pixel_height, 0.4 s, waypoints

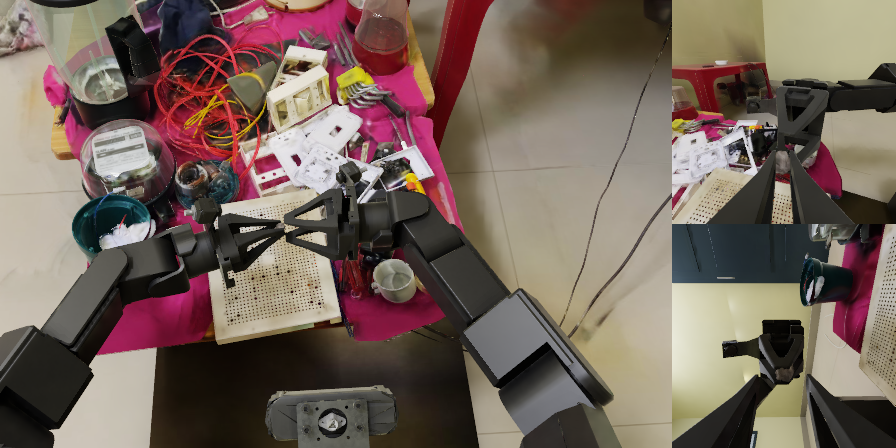R -61 913 619, -100 0 -9, 0 100 0, 43. L -86 912 615, 93 1 37, 37 -1 -93, 12. Camera 1094, 0 83 57, 100 0 0

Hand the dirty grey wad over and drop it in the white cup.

R282228181500499500501 L275230182500500500488
